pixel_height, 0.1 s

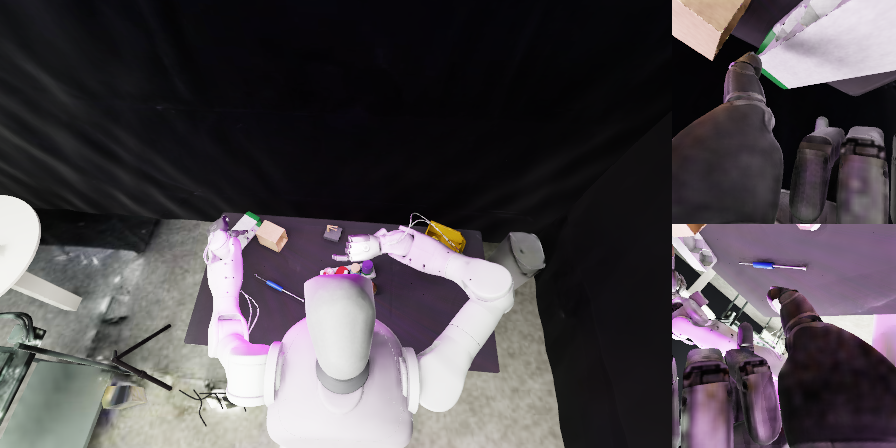R 5 1110 506, -62 74 26, 78 61 12, 34, tips -46 -74 199, -44 -117 199, -25 -78 97, -4 -80 91, 14 -84 82. L -432 1252 696, 24 90 37, -84 0 54, 86, tips -55 55 195, -57 158 194, -22 83 95, -3 85 90, 15 90 78. Camera 1357, -1 87 50, 100 1 0

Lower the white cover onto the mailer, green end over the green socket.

R341256247500500500503t500499500i500500500r500500500l500500500 L237231092500500500503t500501500i500499500
